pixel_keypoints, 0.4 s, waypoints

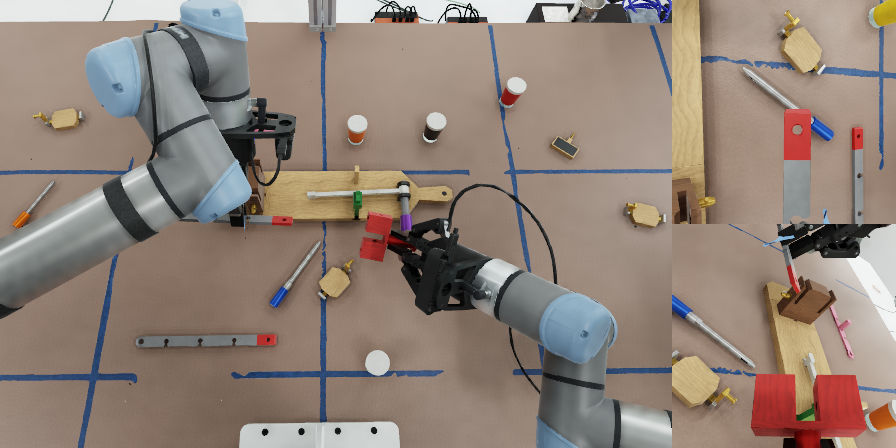R 104 29 735, -59 -32 74, 20 -95 -25, 18. L -163 -16 731, -4 76 64, 0 64 -77, 18. Camera 813, 2 -35 -94

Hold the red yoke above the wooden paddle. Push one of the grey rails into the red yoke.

R571511472518465459518450455 L415368486422474488422464471
